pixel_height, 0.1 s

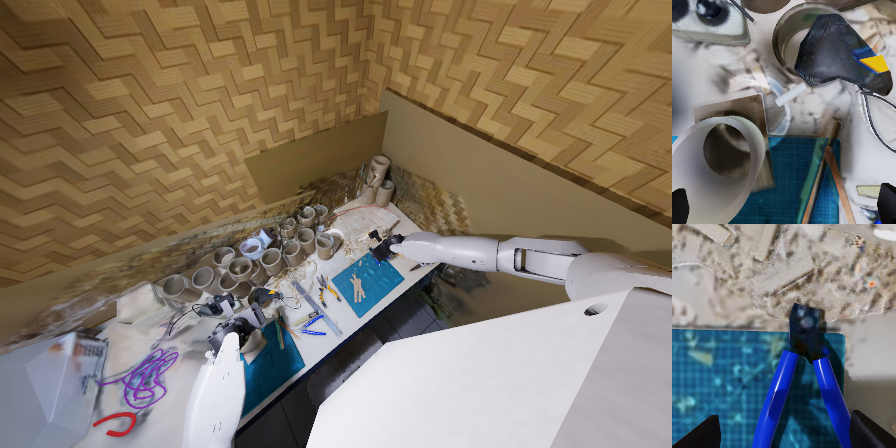R 213 886 432, -21 94 27, 78 0 62, 60. L -312 716 95, -24 91 34, 81 0 58, 89. Base. Head -35 56. Camera 944, 0 82 57, 100 0 0

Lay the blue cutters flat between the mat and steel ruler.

R378252059501499501501 L245320229500500500500 B500500500 E500500
